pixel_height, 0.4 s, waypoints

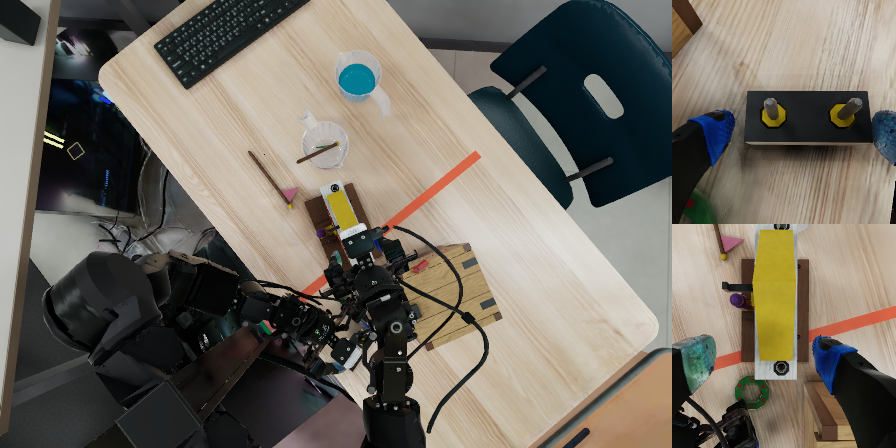R 34 874 16, -22 82 53, 92 0 39, 61. L 41 1052 -188, 64 64 -43, -57 1 -82, 90. Camera 1074, 0 100 6, 100 0 0

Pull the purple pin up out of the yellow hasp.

R356247200500500500501 L340336061500489495451
